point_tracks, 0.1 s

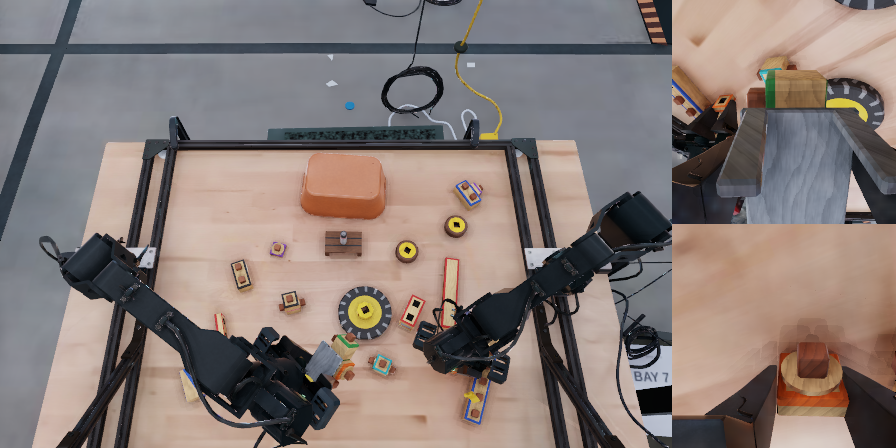R 234 292 959, -9 61 79, 92 36 -17, 31. L -29 251 802, 55 16 82, -66 -51 55, 52. Camera 1021, -1 -41 -91
0: (468.4, 342.4, 0.864)
1: (438.3, 361.0, 0.964)
2: (462.1, 371.2, 0.955)
10: (272.8, 377.9, 0.703)
11: (306.1, 356.3, 0.821)
12: (332.9, 384.9, 0.782)

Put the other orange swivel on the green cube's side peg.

0: (469.4, 341.7, 0.857)
1: (446.2, 363.6, 0.953)
2: (455.7, 367.6, 0.950)
10: (272.8, 377.9, 0.703)
11: (313.5, 364.2, 0.810)
12: (324.9, 376.4, 0.793)
